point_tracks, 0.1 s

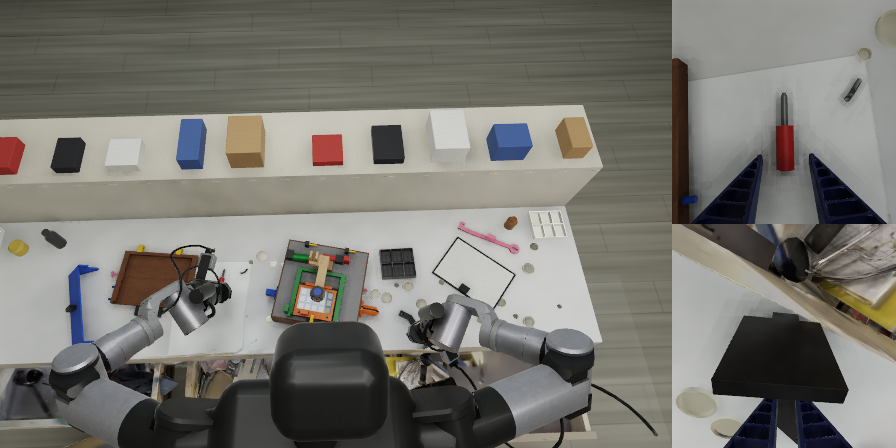R 235 300 1325, -7 32 94, -85 47 -22, 15. L -346 183 1366, 6 -8 99, 99 12 -5, 39. Camera 1341, 1 -42 -91
0: (428.6, 323.5, 1.212)
1: (422.7, 325.2, 1.329)
2: (412.7, 331.6, 1.321)
10: (204.9, 295.5, 1.246)
11: (228.7, 287.1, 1.364)
12: (209.1, 284.6, 1.367)

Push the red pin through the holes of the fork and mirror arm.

0: (428.7, 323.4, 1.212)
1: (420.6, 326.6, 1.328)
2: (414.9, 330.2, 1.323)
10: (205.8, 295.5, 1.251)
11: (229.5, 287.2, 1.368)
12: (209.8, 284.8, 1.372)
